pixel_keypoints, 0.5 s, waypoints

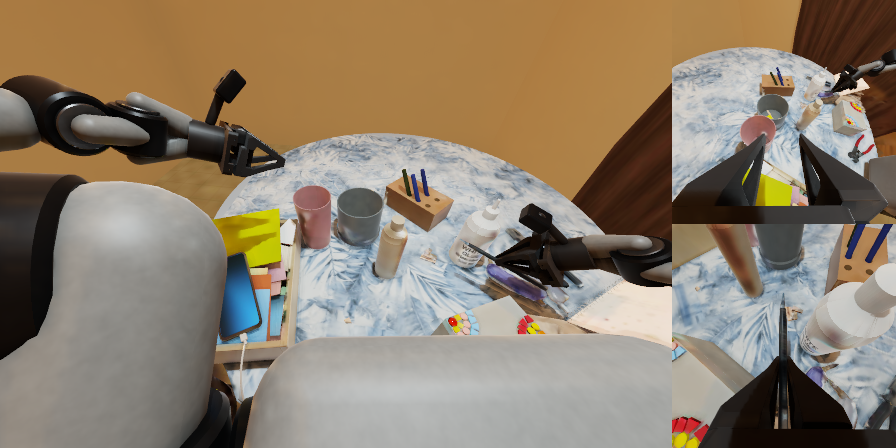R 360 79 490, -53 23 82, 60 -58 55, 9. L -113 -121 416, 80 5 59, 50 48 -72, 41. Base. Camera 540, -2 -69 -72

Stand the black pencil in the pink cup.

R733505404643504386646494383 L428349467508372420493371445 B500500500
